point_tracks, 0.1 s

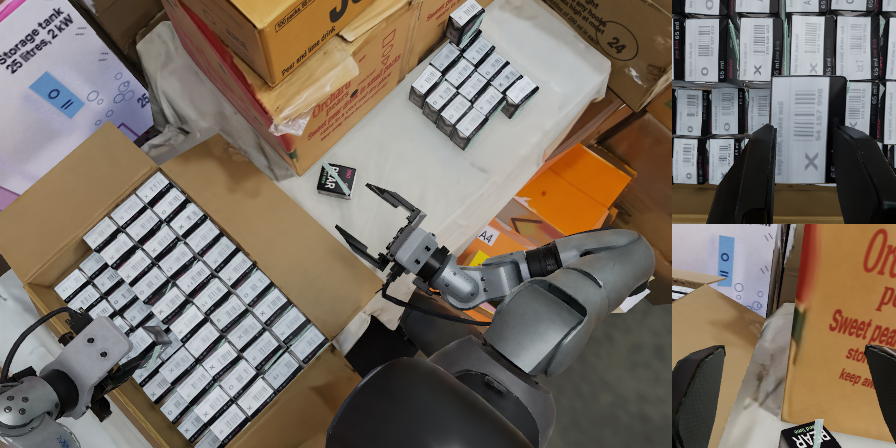R 30 -19 709, -80 -60 5, 60 -80 2, 63. L -255 159 653, 35 -17 92, 70 70 -14, 23. Camera 854, 0 -19 -98
0: (429.8, 263.2, 0.702)
1: (339.5, 234.2, 0.708)
2: (376.3, 185.2, 0.709)
10: (49.3, 397.0, 0.542)
11: (142.5, 364.5, 0.650)
12: (120.0, 339.0, 0.656)

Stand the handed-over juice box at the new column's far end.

0: (430.8, 263.5, 0.703)
1: (340.3, 235.3, 0.711)
2: (377.3, 185.5, 0.713)
10: (50.0, 397.1, 0.544)
11: (141.9, 364.0, 0.652)
12: (122.0, 341.5, 0.658)
